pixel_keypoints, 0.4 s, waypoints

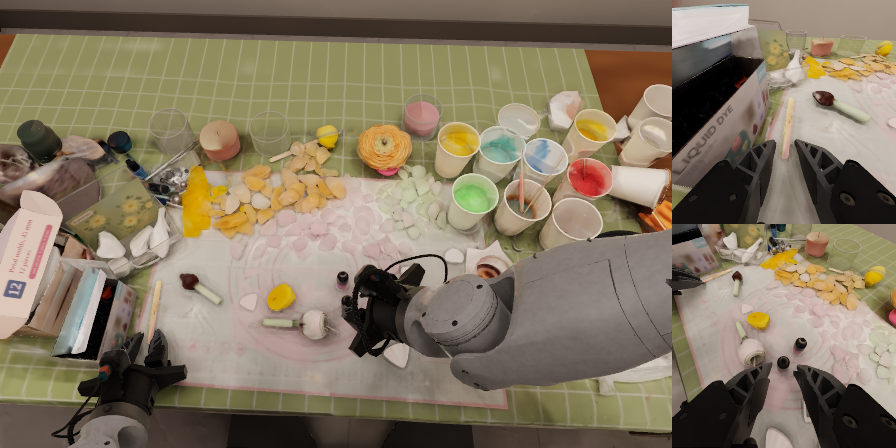R 34 119 681, -45 2 89, 63 -70 34, 32. L -306 185 731, -12 -48 87, 99 -14 7, 22. Camera 748, 0 -44 -90

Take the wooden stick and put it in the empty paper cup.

R568636500510637499533596501 L295758501321668500308671502
